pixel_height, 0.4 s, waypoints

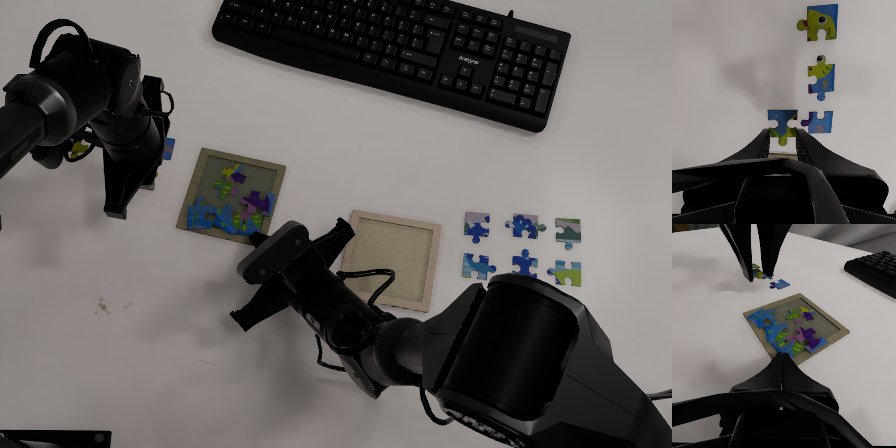R -96 838 266, -59 50 64, 74 0 68, 0. L -230 812 349, -5 100 0, 18 0 98, 27. Camera 852, -1 94 33, 100 1 0

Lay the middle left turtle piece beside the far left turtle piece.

R261243014500500500500 L095171035501500501498
